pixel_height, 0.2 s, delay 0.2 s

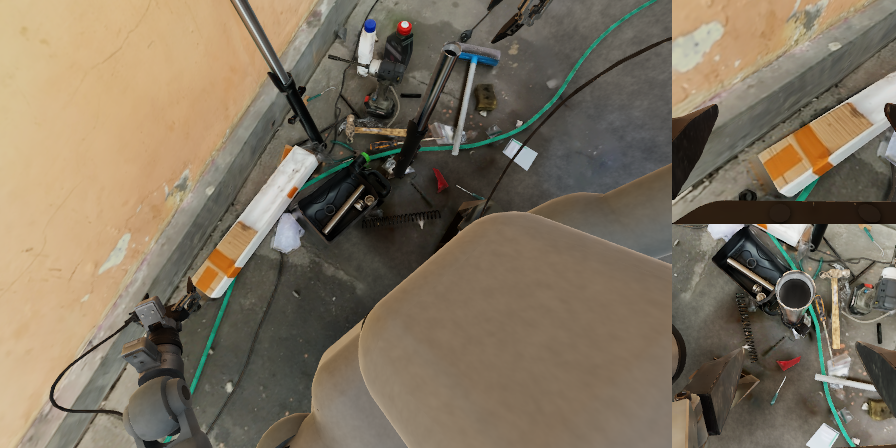R 286 506 516, -34 94 1, 3 0 100, 74. L -395 820 73, -31 57 76, 92 -1 39, 101. Camera 1198, 0 96 26, 100 0 0

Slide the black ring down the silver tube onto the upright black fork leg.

done
